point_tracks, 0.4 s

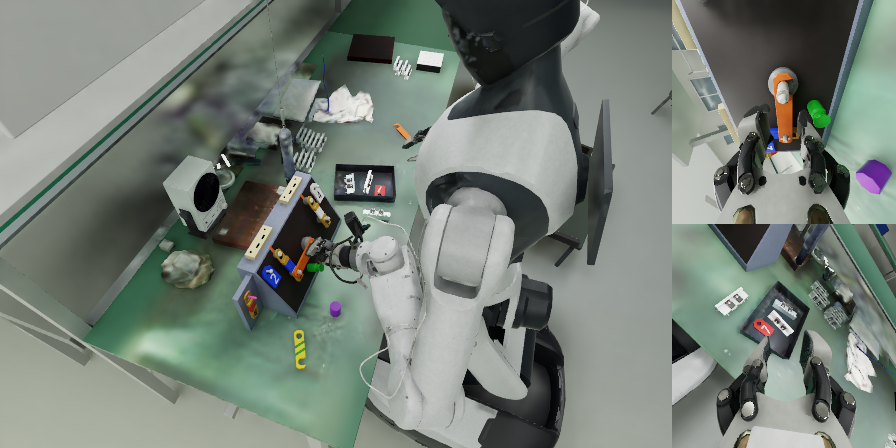R 235 -234 1233, -89 37 28, -35 -93 11, 42. L -59 82 1043, -75 -2 66, 47 68 56, 36. Camera 995, 0 -62 -79
0: (442.0, 137.6, 1.199)
1: (410.5, 161.9, 1.229)
2: (403.5, 144.8, 1.236)
10: (348.3, 256.6, 0.964)
11: (320.1, 259.5, 1.058)
12: (310.0, 246.8, 1.027)

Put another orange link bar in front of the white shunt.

0: (456.0, 127.6, 1.199)
1: (423.3, 150.7, 1.222)
2: (416.9, 133.8, 1.236)
10: (351.0, 256.6, 0.959)
11: (322.5, 259.5, 1.054)
12: (312.4, 246.7, 1.023)
